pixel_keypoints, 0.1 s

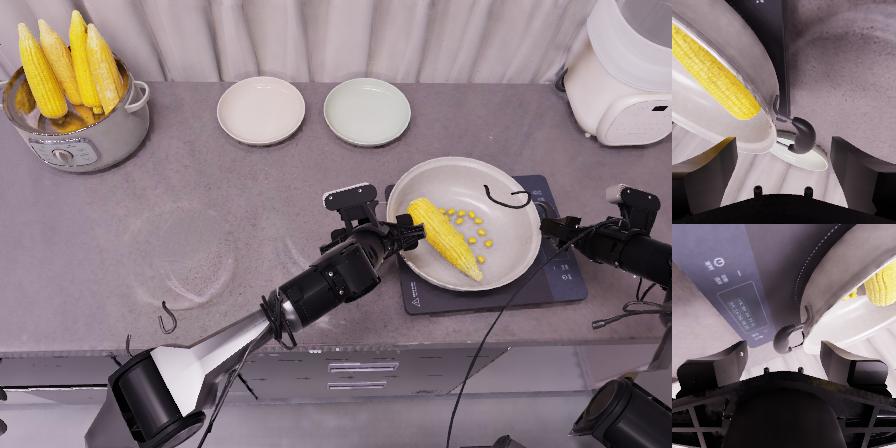R 393 11 806, -31 -25 92, -91 -18 -36, 80. L 73 12 786, 25 -21 95, -93 21 30, 79. Camera 847, 2 -48 -88

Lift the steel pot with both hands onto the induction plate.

R792552484749526488705511479 L522535450508505456570488451
